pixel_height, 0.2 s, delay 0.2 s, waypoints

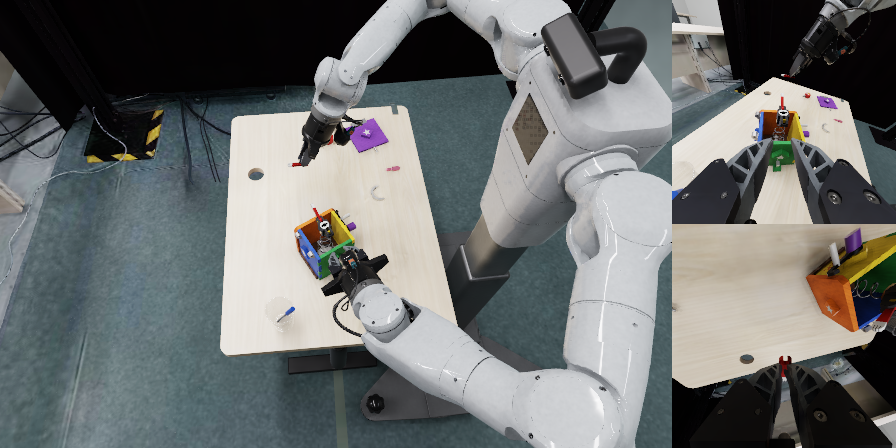R -95 873 699, -39 90 -17, -6 -21 -98, 7. L 7 859 425, -31 50 81, 88 -16 44, 22. Camera 1071, 0 86 50, 100 0 0

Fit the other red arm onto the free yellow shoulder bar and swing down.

R317175197492468512493 L343252222509493468499
